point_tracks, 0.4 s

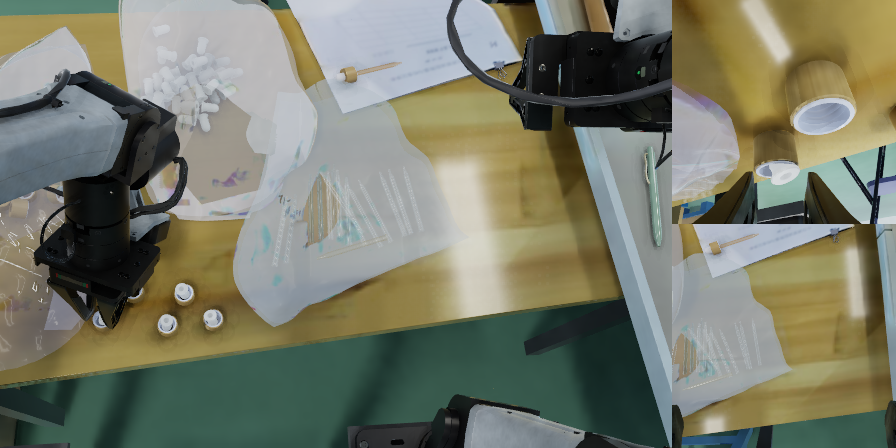R 201 -109 525, -17 -10 98, 99 -1 17, 98. L -252 94 665, -21 76 61, 95 32 -7, 26. Camera 719, 17 -37 -91
0: (674.1, 75.2, 0.407)
1: (508.5, 93.0, 0.515)
2: (637.6, 96.5, 0.535)
10: (98.1, 226.4, 0.592)
11: (120.7, 318.6, 0.664)
12: (80.9, 304.6, 0.667)

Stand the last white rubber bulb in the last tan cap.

0: (674.1, 75.3, 0.407)
1: (508.4, 93.1, 0.515)
2: (637.5, 96.6, 0.535)
10: (92.9, 220.2, 0.572)
11: (121.7, 310.5, 0.651)
12: (80.3, 295.6, 0.654)
